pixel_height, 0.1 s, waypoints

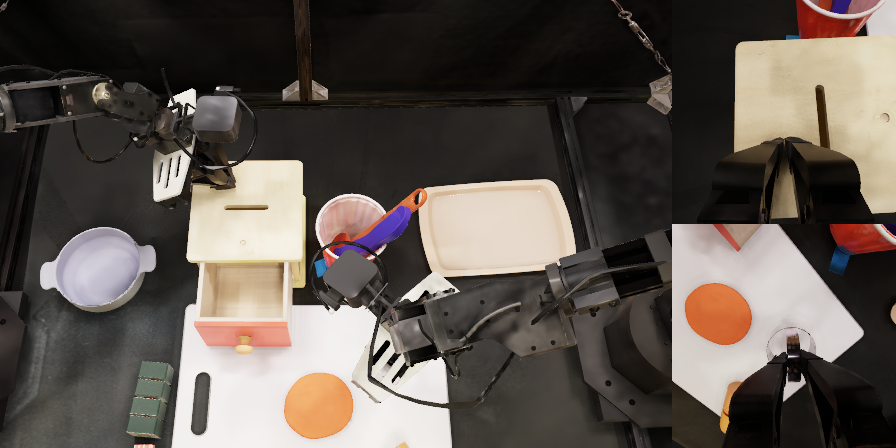R 77 759 207, -16 97 17, 63 -3 78, 11. L -131 745 429, 58 81 -1, -3 0 -100, 0. Camera 866, 2 90 44, 100 -2 0

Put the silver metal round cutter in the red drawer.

R344312175499477503489 L227184116499501502500
